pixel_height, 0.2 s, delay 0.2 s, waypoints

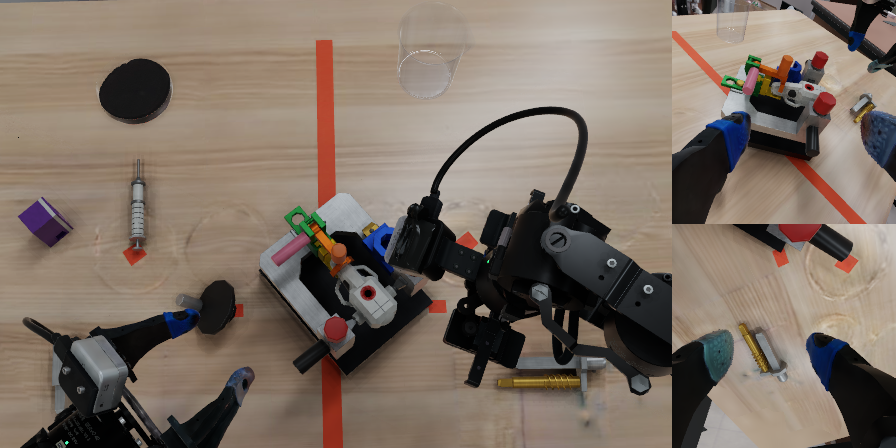R 131 684 146, -5 100 7, 37 -5 93, 48. L -98 649 100, 75 16 65, 66 -31 -68, 69. Camera 816, 0 95 30, 100 0 0

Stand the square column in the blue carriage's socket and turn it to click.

R508332103498487495501 L220345167500500500501
